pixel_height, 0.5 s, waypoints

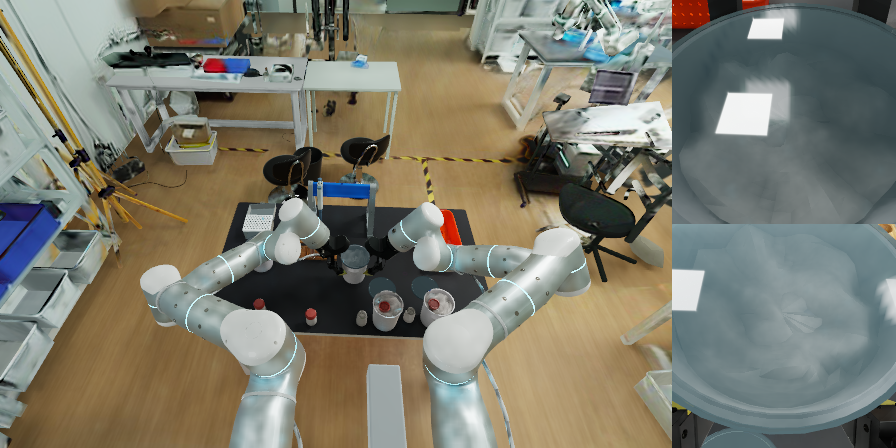R 125 1151 808, -53 85 3, 3 -1 100, 77. L 32 1150 810, 51 86 0, -1 1 -100, 78. Camera 1269, 0 75 67, 100 0 0

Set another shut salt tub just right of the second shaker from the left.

R355291117499498501499 L333290118500501499498
